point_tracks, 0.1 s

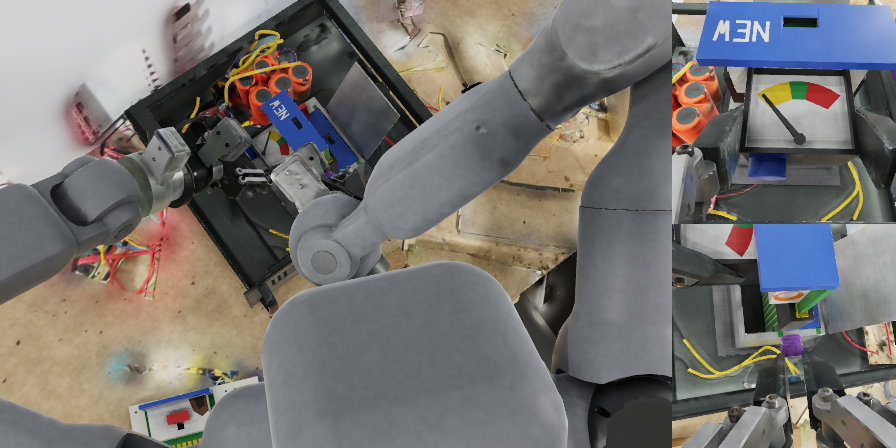R -4 -57 1156, -1 -25 97, 76 -63 -15, 13. L -84 -106 1170, 64 -28 71, 59 77 -23, 60. Camera 1293, 0 -28 -96
0: (333.8, 202.3, 1.040)
1: (324.0, 190.2, 1.159)
2: (342.0, 175.1, 1.154)
10: (211.4, 168.1, 1.084)
11: (292.2, 169.9, 1.160)
12: (259.3, 126.9, 1.179)

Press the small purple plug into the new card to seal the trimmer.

0: (329.3, 198.5, 1.041)
1: (323.8, 183.9, 1.159)
2: (334.9, 174.8, 1.156)
10: (211.3, 168.2, 1.084)
11: (283.7, 158.9, 1.165)
12: (267.5, 137.7, 1.175)
